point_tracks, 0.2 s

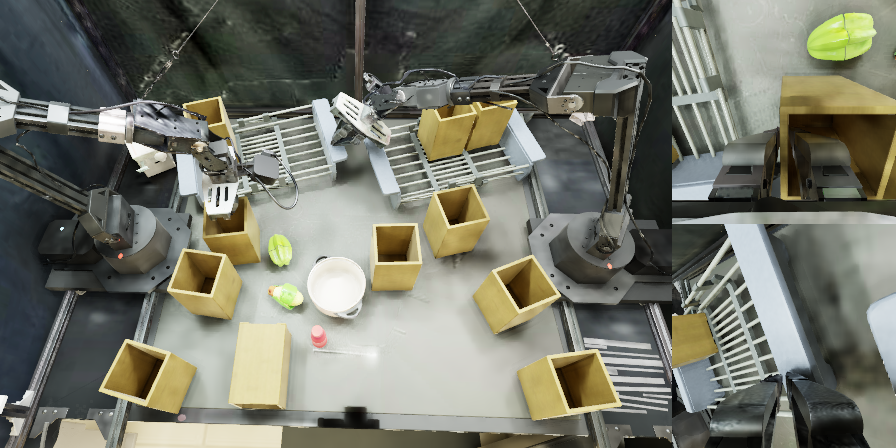R -3 -191 952, -60 25 76, 77 44 46, 2. L -220 -35 857, 4 49 87, 11 87 -49, 6. Camera 831, -3 -49 -87
0: (369.0, 118.4, 0.860)
1: (331.2, 138.8, 0.947)
2: (338.5, 143.8, 0.957)
10: (213.3, 173.0, 0.752)
11: (230.4, 212.7, 0.850)
12: (230.6, 202.1, 0.863)

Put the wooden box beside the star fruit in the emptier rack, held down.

0: (371.4, 125.1, 0.874)
1: (335.6, 146.7, 0.963)
2: (343.3, 151.5, 0.972)
10: (205.1, 162.5, 0.725)
11: (223.6, 203.5, 0.825)
12: (223.8, 195.2, 0.835)
